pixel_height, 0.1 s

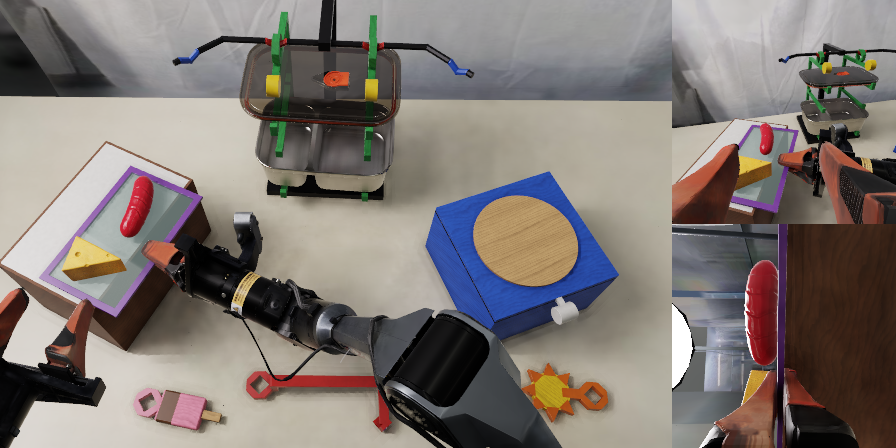R -238 696 362, -90 1 44, 1 100 -1, 4. L -273 529 214, 19 18 97, 98 2 -19, 59. Camera 849, 0 86 50, 100 0 0

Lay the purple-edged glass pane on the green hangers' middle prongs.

R152244175501500500496 L050308319500500500501
